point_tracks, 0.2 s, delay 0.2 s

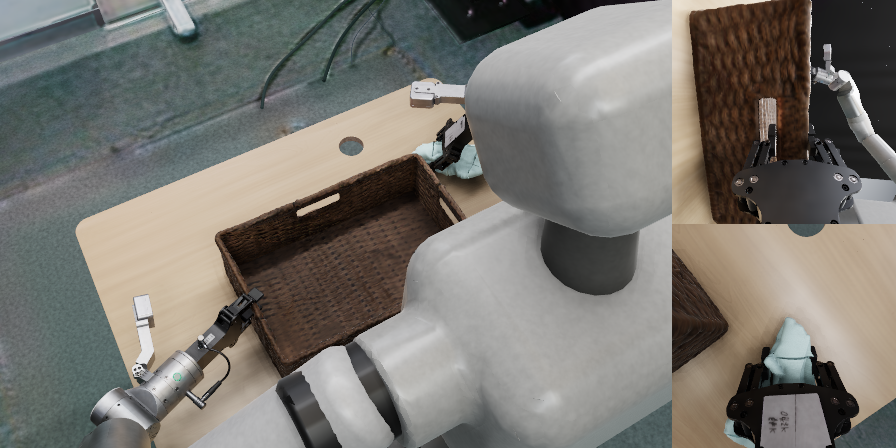R 192 -133 1347, -46 42 78, 13 -84 52, 42. L -131 126 1100, 60 -58 55, 14 -60 -79, 33. Camera 1100, -2 -53 -84
0: (474.6, 121.3, 1.253)
1: (435.3, 167.3, 1.331)
2: (437.1, 142.0, 1.363)
10: (197.8, 356.6, 1.034)
11: (253.0, 295.5, 1.079)
12: (251.4, 312.7, 1.121)

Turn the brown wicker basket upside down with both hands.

0: (473.5, 122.9, 1.257)
1: (434.1, 174.9, 1.327)
2: (436.8, 138.1, 1.375)
10: (197.9, 356.8, 1.034)
11: (252.5, 301.1, 1.092)
12: (251.9, 307.6, 1.108)
